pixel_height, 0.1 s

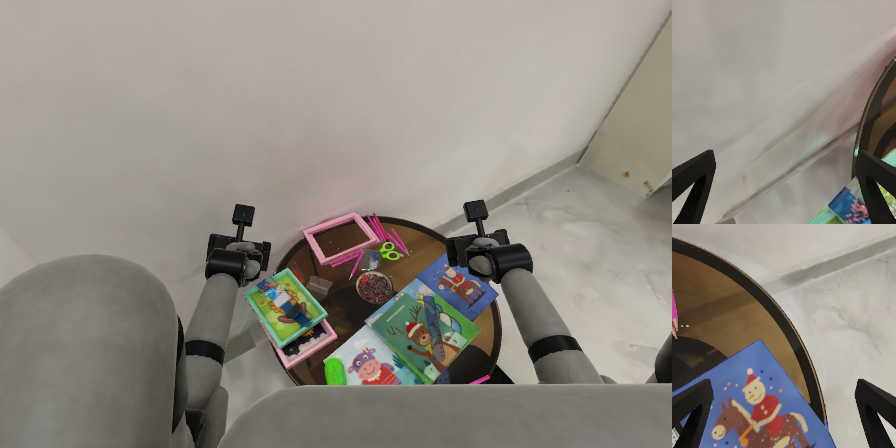R 329 623 530, 11 66 74, 98 -21 4, 89. L -230 629 521, -16 67 73, 97 23 0, 89. Base. Camera 763, 0 72 69, 100 0 0

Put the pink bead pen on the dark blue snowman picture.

R470246135 L243250132500500500500 B500500500
